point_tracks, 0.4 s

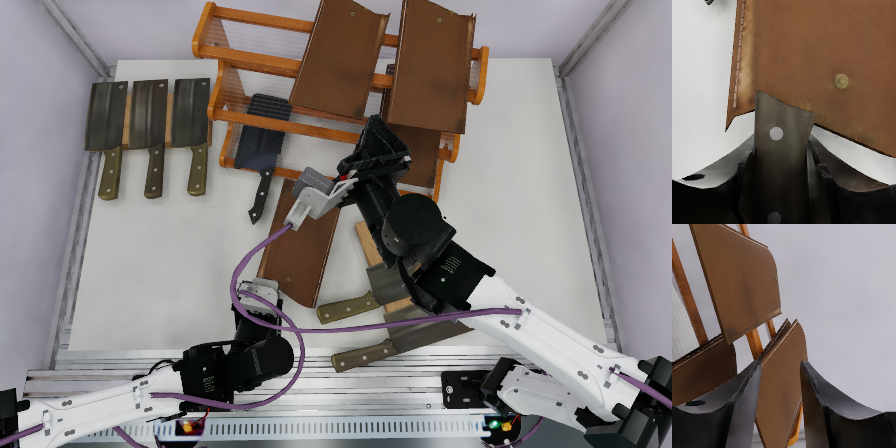R 45 -134 597, -39 -88 28, 31 -41 -86, 30. L -129 136 814, 15 -71 69, 98 20 -1, 30. Camera 885, 1 -31 -95
0: (404.5, 202.9, 0.564)
1: (361.3, 140.3, 0.619)
2: (374.8, 118.9, 0.576)
10: (251.0, 351.0, 0.731)
11: (281.7, 296.7, 0.813)
12: (256.7, 291.5, 0.814)

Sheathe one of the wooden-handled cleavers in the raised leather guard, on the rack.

0: (402.5, 208.3, 0.574)
1: (368.8, 142.9, 0.631)
2: (382.7, 123.4, 0.587)
10: (268.0, 342.2, 0.720)
11: (289.6, 285.4, 0.800)
12: (279.3, 283.8, 0.802)
